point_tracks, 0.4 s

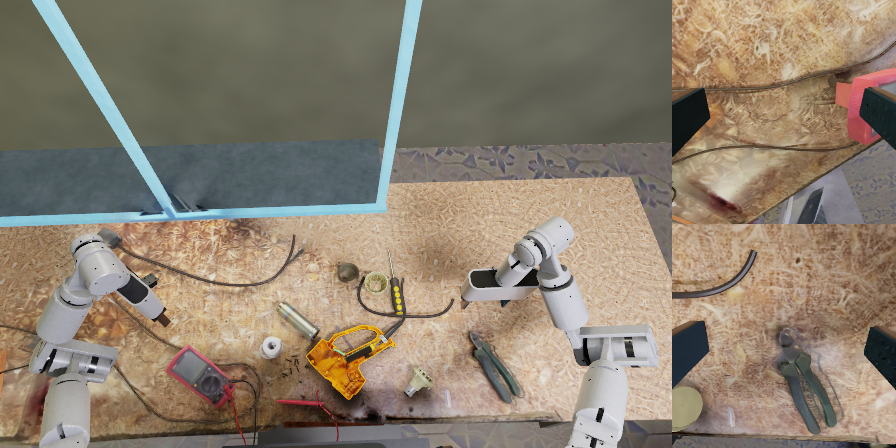R 379 204 1187, 1 47 88, 100 -3 1, 94. L -450 208 1124, 3 52 85, 80 49 -33, 94. Camera 1274, 0 -49 -87
0: (497.7, 287.4, 1.080)
1: (461.5, 304.4, 1.186)
2: (505.8, 302.7, 1.187)
10: (130.7, 289.9, 1.021)
11: (166.8, 323.0, 1.105)
12: (135.4, 296.9, 1.143)

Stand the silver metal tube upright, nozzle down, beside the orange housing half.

0: (441.9, 285.5, 1.125)
1: (409.1, 296.8, 1.233)
2: (449.8, 288.6, 1.246)
10: (131.6, 290.2, 1.023)
11: (167.6, 323.3, 1.106)
12: (136.3, 297.2, 1.144)
